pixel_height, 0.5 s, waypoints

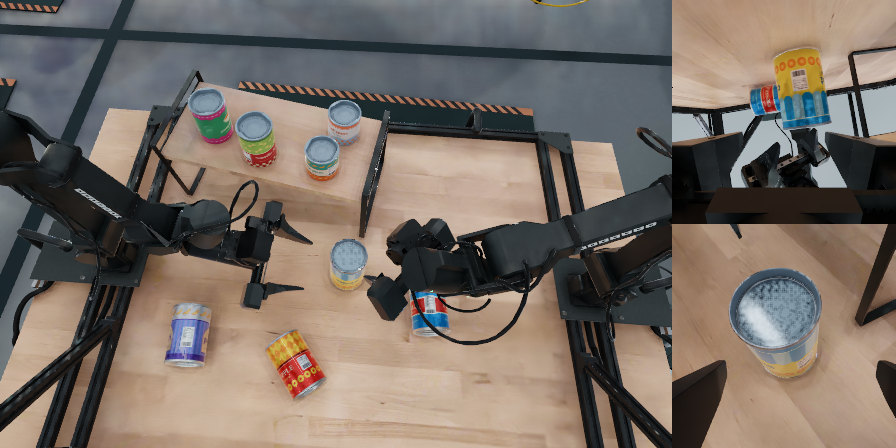R 94 684 265, -57 72 39, 65 11 75, 79. L -50 706 270, 93 36 -10, 16 -15 97, 79. Camera 810, 1 89 45, 100 -2 0

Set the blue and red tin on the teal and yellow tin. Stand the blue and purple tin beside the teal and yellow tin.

R410274118460535477501 L250281111529560527501
